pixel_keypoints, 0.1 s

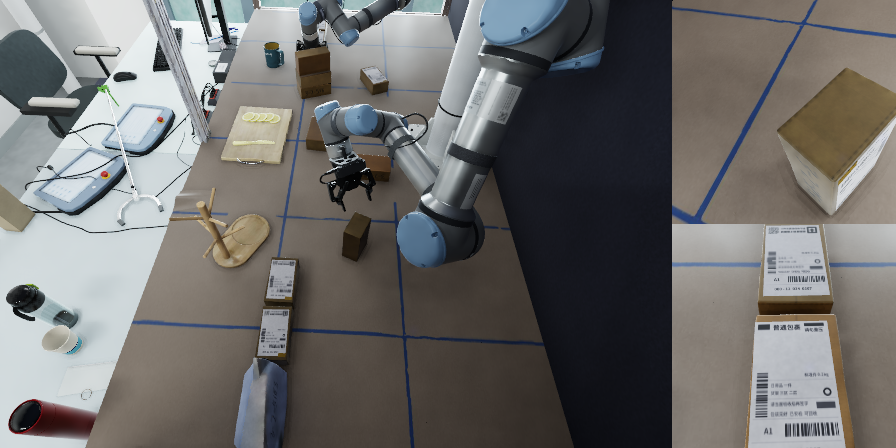R -114 -831 1697, 0 9 100, 100 4 -1, 88. L 69 -59 1106, 31 86 42, -92 38 -10, 87. Camera 1003, 1 -57 -82

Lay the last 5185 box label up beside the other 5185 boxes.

R475227500 L501433502501496490532469499
